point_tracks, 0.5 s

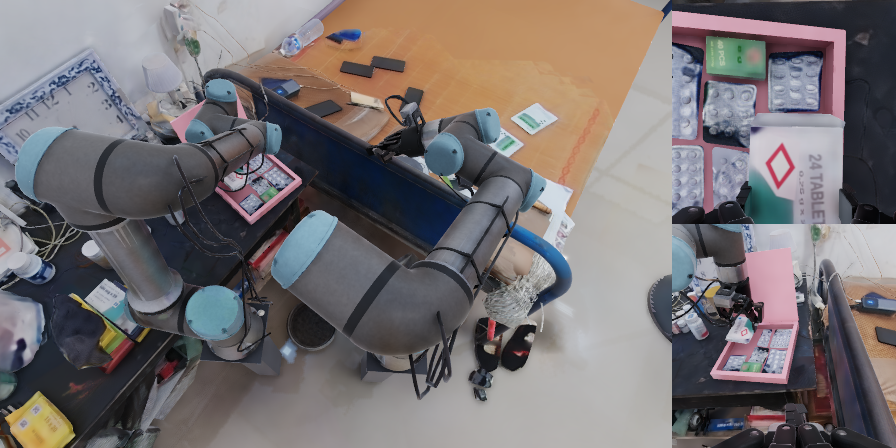R 95 -195 981, -71 3 70, 52 -65 55, 1. L -336 -160 1183, -15 58 80, -68 53 -51, 68. Camera 1042, 2 -47 -88
0: (410.4, 142.4, 0.897)
1: (370.0, 152.8, 0.975)
2: (373.7, 148.5, 0.987)
10: (227.7, 146.0, 1.086)
11: (219.4, 180.5, 1.160)
12: (242.0, 167.7, 1.205)

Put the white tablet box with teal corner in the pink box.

0: (410.5, 142.3, 0.896)
1: (370.1, 152.7, 0.975)
2: (373.7, 148.5, 0.986)
10: (227.0, 153.4, 1.117)
11: (224.1, 183.6, 1.201)
12: (236.2, 176.6, 1.226)
